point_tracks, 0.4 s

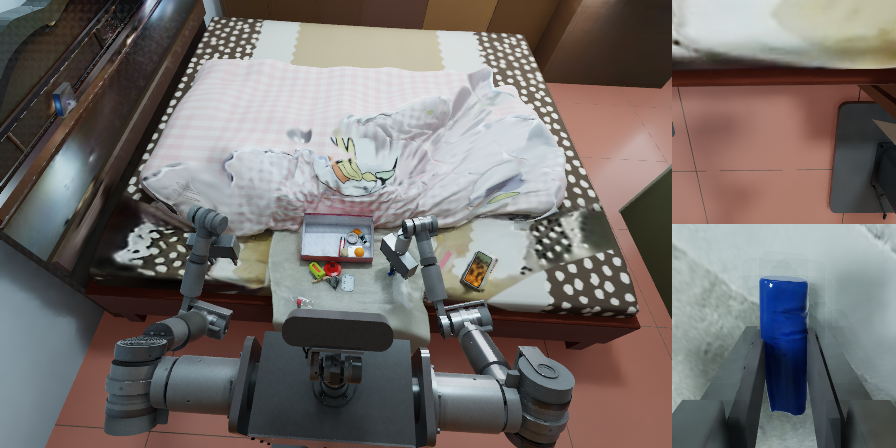R 223 182 1368, -1 56 83, 54 70 -47, 14. L -405 136 1272, 0 55 84, 100 5 -3, 80. Camera 1263, 2 -56 -83
0: (398.6, 255.7, 1.269)
1: (391.1, 267.6, 1.376)
2: (396.4, 274.3, 1.360)
10: (213.9, 245.3, 1.172)
11: (237.2, 262.6, 1.271)
12: (209.8, 261.1, 1.274)

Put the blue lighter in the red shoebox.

0: (395.2, 246.9, 1.197)
1: (384.4, 253.1, 1.312)
2: (387.3, 257.7, 1.308)
